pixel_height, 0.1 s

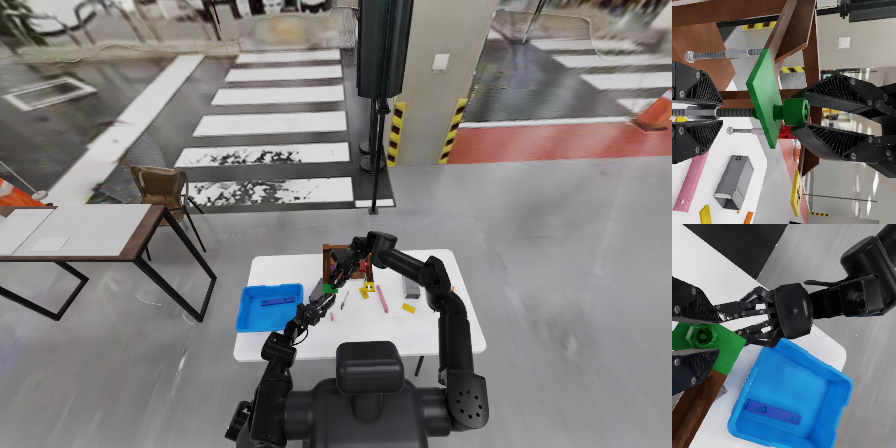R -44 1078 576, -52 80 -30, -51 -1 86, 23. L -54 1173 568, 69 13 71, 72 0 -69, 13. Camera 1376, -2 76 65, 100 3 0

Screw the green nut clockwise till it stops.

R333285297500508500477 L332296203500500500487
